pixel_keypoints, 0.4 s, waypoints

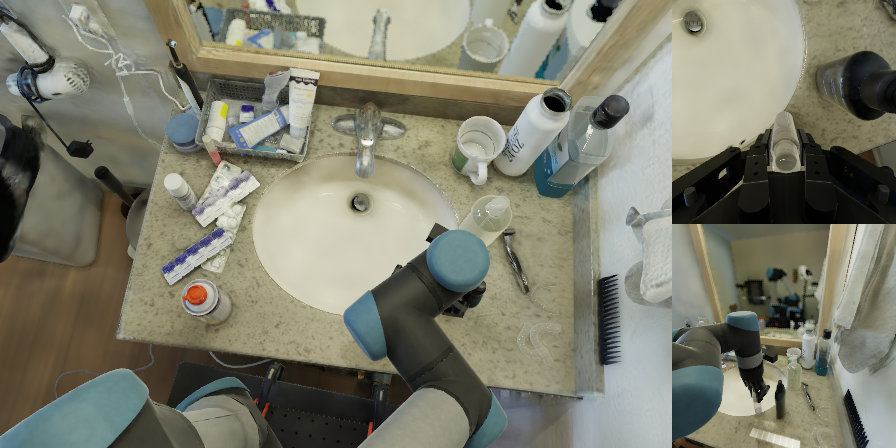R 150 130 906, 0 31 95, 86 48 -15, 26. Camera 1014, 0 -30 -95

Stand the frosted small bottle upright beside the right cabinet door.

R625664484604670484614679489
